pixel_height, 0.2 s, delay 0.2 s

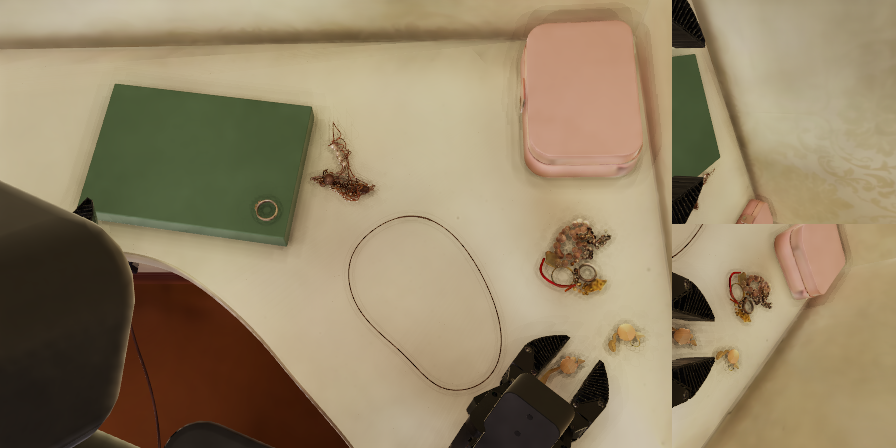R 146 839 189, 56 50 66, 76 0 -65, 32. L -308 680 330, 49 30 82, 86 -2 -51, 105. Camera 870, -8 93 37, 100 9 0

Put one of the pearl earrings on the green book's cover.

R571364021500500500501
